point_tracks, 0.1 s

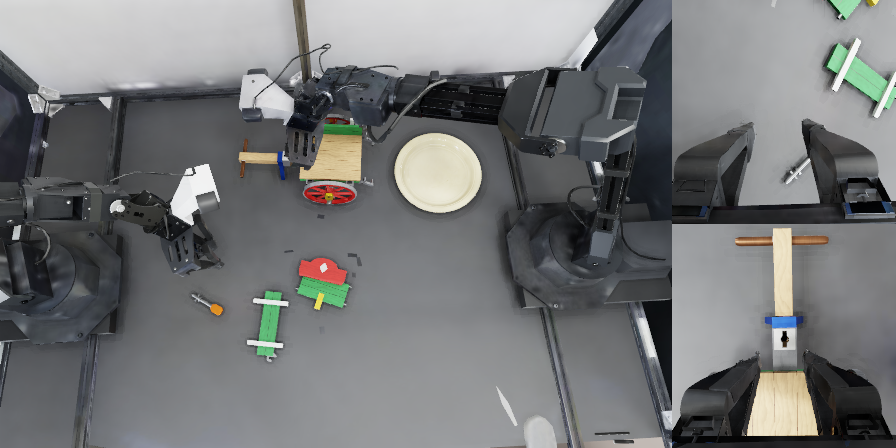R -82 -144 790, -38 25 89, 5 -95 29, 32. L -216 54 753, 47 41 79, 38 71 -59, 37. Camera 810, -1 -31 -95
0: (313.2, 116.7, 0.683)
1: (291.0, 160.1, 0.783)
2: (293.2, 135.0, 0.798)
10: (162.5, 227.1, 0.659)
11: (218.8, 266.2, 0.736)
12: (212.2, 242.3, 0.770)

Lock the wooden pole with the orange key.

0: (313.2, 116.7, 0.683)
1: (291.0, 160.4, 0.782)
2: (293.3, 134.8, 0.798)
10: (171.8, 232.6, 0.654)
11: (218.0, 277.2, 0.734)
12: (215.0, 250.2, 0.767)
